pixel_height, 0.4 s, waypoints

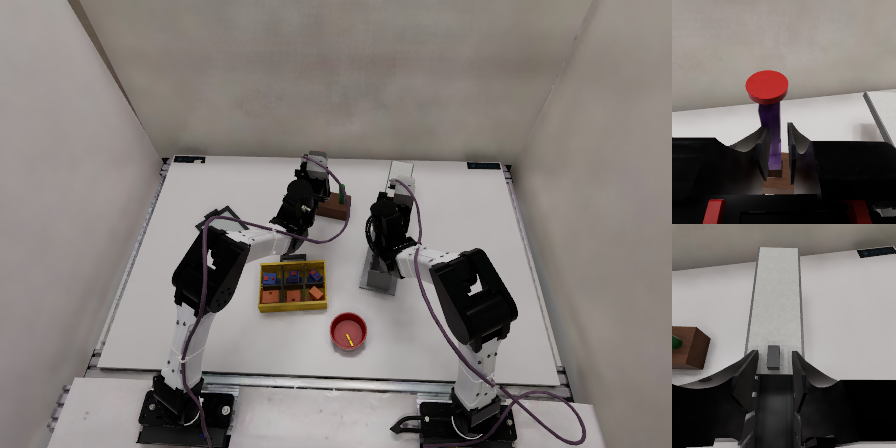R 149 847 621, 23 27 94, 97 0 -24, 33. L -49 789 707, 19 -2 98, 98 -1 -19, 18. Camera 968, -1 83 56, 100 1 0

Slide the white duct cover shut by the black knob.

R394208121501501500501 L318178147495500502482
